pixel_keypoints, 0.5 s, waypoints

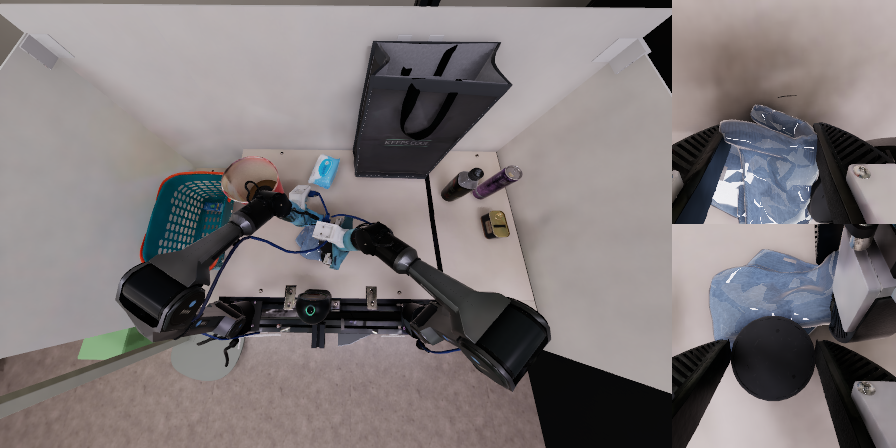R -24 63 637, -45 14 88, 28 -91 29, 74. L -75 -3 679, 36 20 91, 92 10 -38, 69. Camera 690, 0 -28 -96

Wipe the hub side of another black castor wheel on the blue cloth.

R508542501488558507495527497 L462489504487503510472500496
